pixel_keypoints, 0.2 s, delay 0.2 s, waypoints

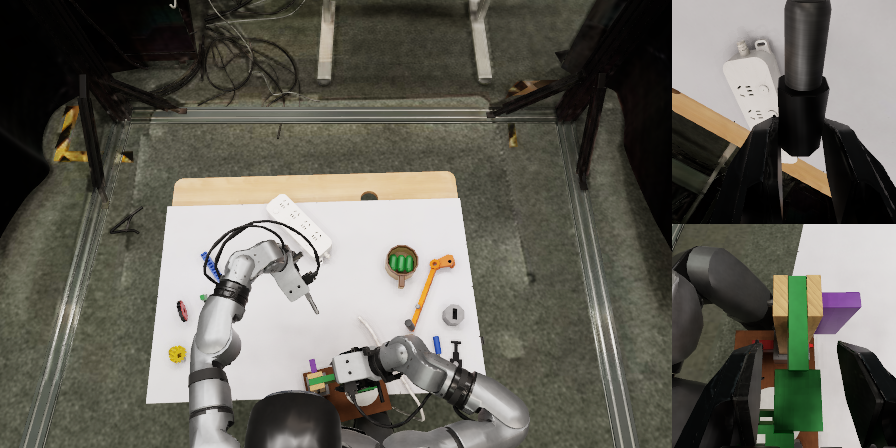R 3 301 939, -70 42 58, -23 -90 37, 41. L -106 85 1068, 16 13 98, -84 54 6, 22. Camera 1196, -1 -38 -92

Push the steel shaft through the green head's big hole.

R543706517503753515496702517 L437551499449560499456552500
